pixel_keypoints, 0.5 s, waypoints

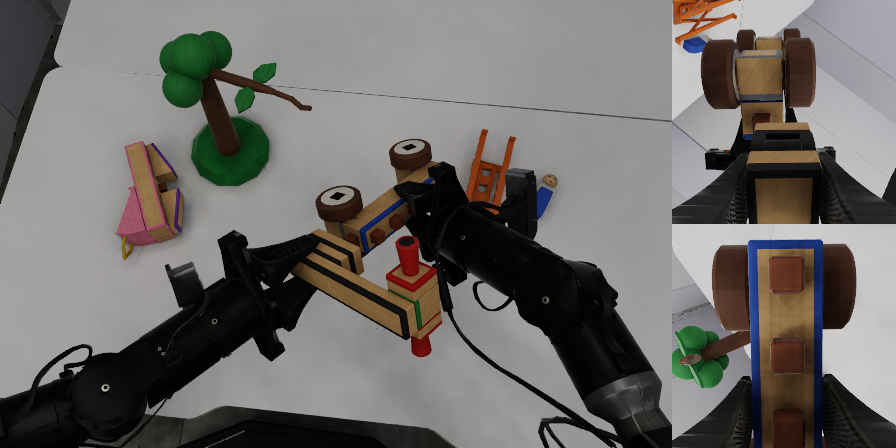R 88 -24 637, -48 -38 79, 20 83 52, 31. L -29 38 557, 72 -49 49, -19 -82 -54, 31. Camera 870, 0 -35 -94

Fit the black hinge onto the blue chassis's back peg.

R646530493574439495576483488 L379652512470529518478574506
